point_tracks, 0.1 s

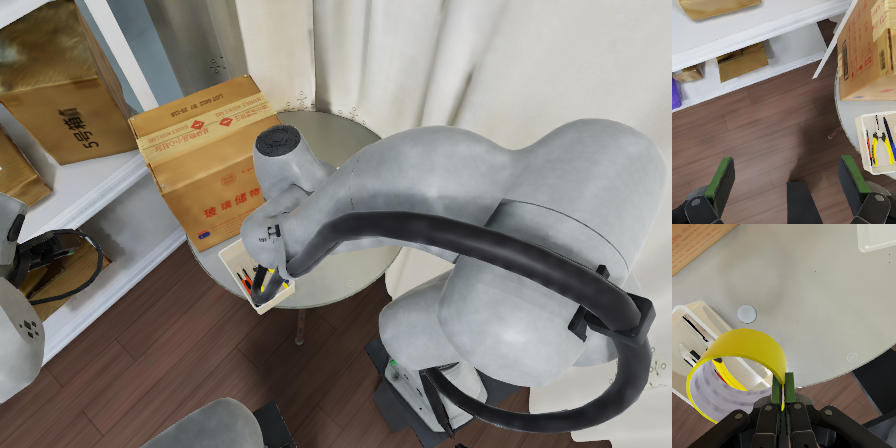R -81 37 952, 1 47 88, 100 1 -2, 6. L -429 55 630, -24 4 97, 86 -45 23, 90. Camera 988, 0 -47 -88
0: (292.8, 213.8, 0.847)
1: (292.1, 241.2, 0.953)
2: (304.4, 241.3, 0.952)
10: (-7.8, 266.9, 0.514)
11: (74.2, 244.7, 0.643)
12: (-5.0, 280.8, 0.617)

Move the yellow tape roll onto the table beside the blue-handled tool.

0: (307.9, 207.4, 0.854)
1: (306.4, 236.5, 0.958)
2: (315.6, 234.4, 0.960)
